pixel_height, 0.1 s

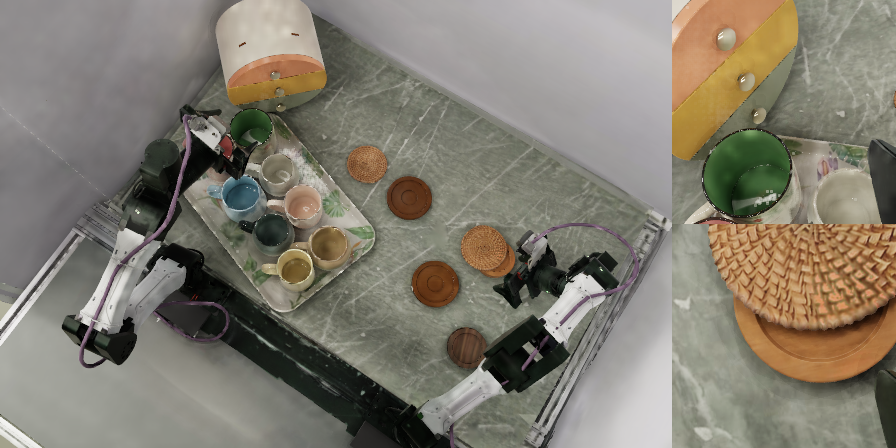R 401 1380 266, -62 62 48, 67 11 73, 92. L -198 1108 497, 61 16 77, 76 13 -63, 92. Camera 1439, 0 96 26, 100 0 0

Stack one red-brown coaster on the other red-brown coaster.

R506271074487522490496 L235130331500500500500
